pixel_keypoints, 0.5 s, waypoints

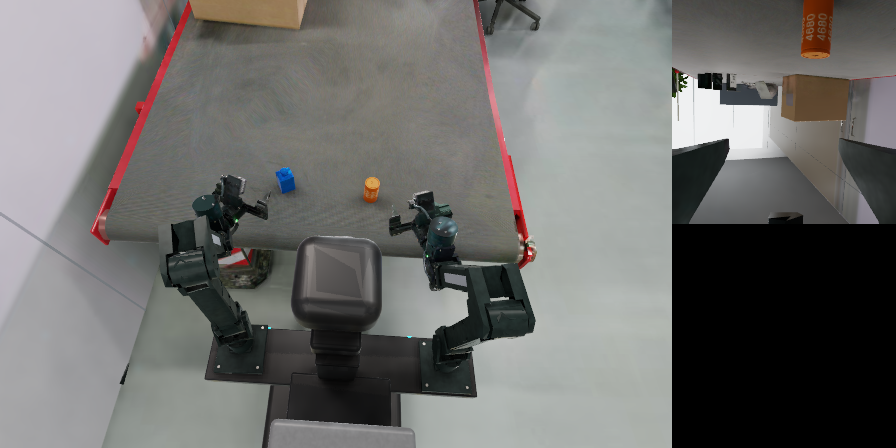R 203 -56 1023, -24 -71 66, -97 24 -9, 87. L -231 -100 1062, 44 -65 63, -89 -39 22, 87. Camera 1049, 1 -49 -87

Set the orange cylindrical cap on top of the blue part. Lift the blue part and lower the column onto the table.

R573479632560443637534468619 L394445649425416628437451610
